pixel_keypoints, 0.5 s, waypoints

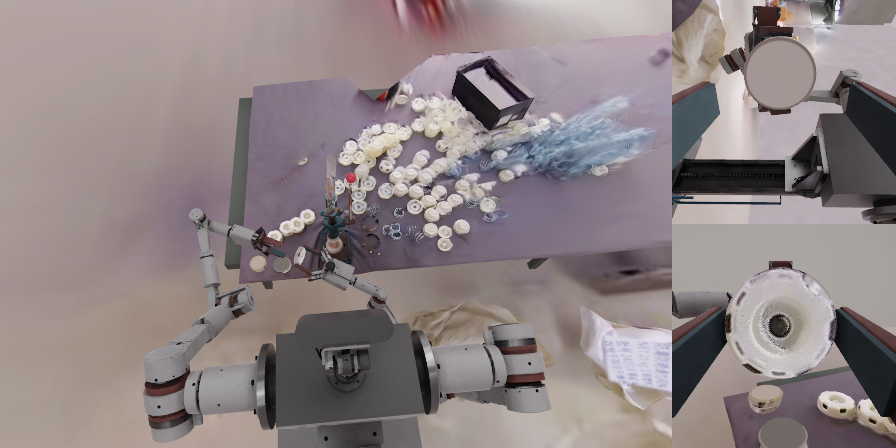R -123 113 1239, -90 -43 -5, 36 -82 45, 65. L -186 93 1247, 94 30 -19, -2 -49 -87, 77. Camera 1296, -2 -50 -87

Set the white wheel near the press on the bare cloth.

R490566502456552505462536490 L418525500445529496450549503
